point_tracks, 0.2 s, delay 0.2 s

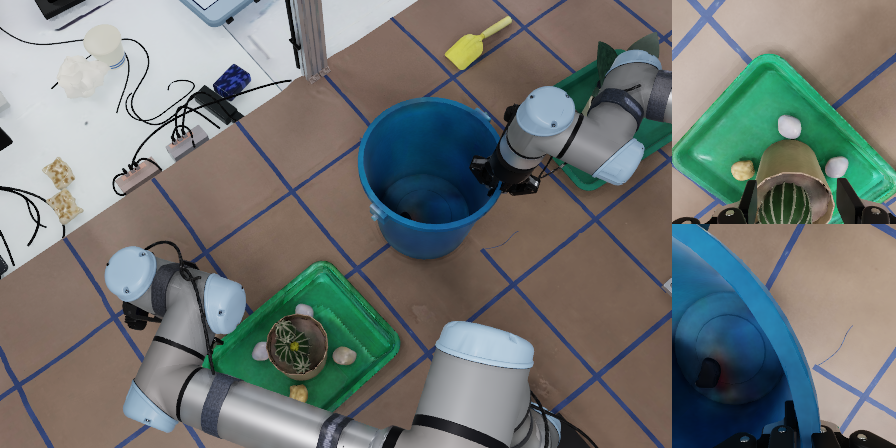R 303 -65 1332, -4 34 94, 93 37 -10, 8. L -211 183 1255, 25 38 89, 7 -93 37, 57. Camera 1454, -4 -38 -93
0: (511.7, 163.5, 1.219)
1: (487.6, 187.5, 1.333)
2: (501.4, 192.8, 1.330)
10: (189.8, 307.8, 1.147)
11: (221.6, 304.9, 1.269)
12: (215.9, 347.0, 1.240)

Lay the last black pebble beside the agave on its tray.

0: (515.2, 156.1, 1.193)
1: (492.1, 182.0, 1.307)
2: (502.2, 185.8, 1.305)
10: (189.9, 307.8, 1.147)
11: (221.6, 304.9, 1.269)
12: (215.9, 347.0, 1.240)
